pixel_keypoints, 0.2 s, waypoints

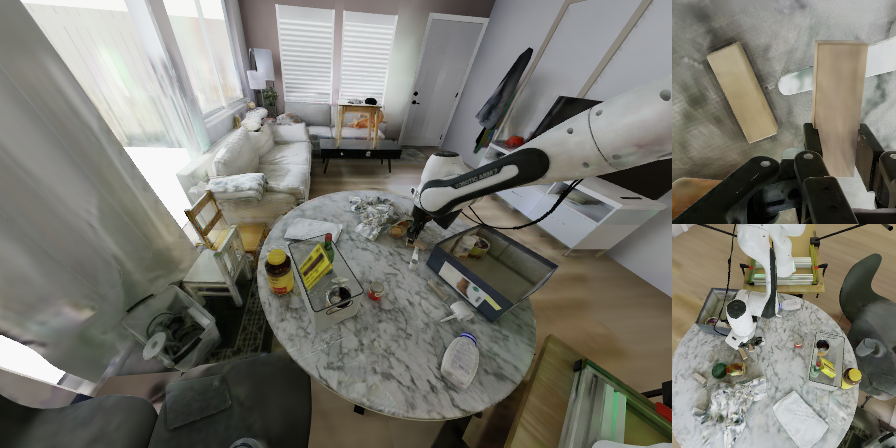R 308 61 788, -2 77 64, -69 45 -56, 24. Camera 609, 5 -78 -63

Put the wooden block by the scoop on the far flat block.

R585485517577519505575523522
